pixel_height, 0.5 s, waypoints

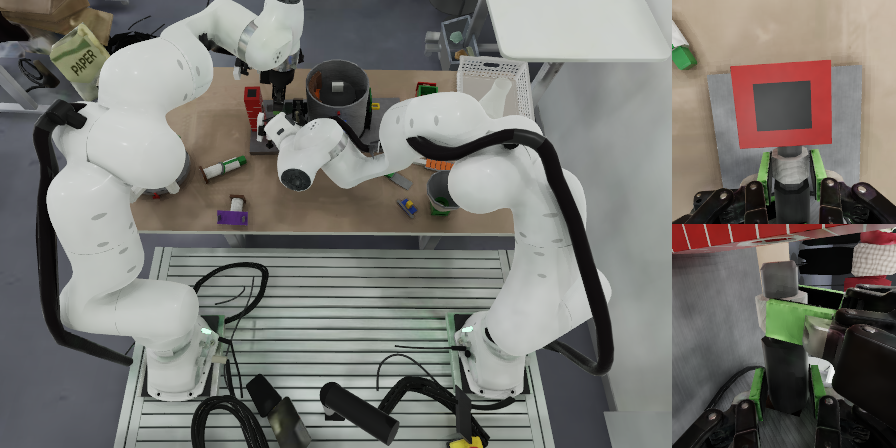R -88 921 796, -4 38 92, 1 -93 38, 36. L -151 911 800, -18 98 -1, -3 0 100, 33. Camera 1009, 2 91 43, 100 -2 0

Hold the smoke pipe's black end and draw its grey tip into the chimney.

R301109088500500500465 L269106097500500500467
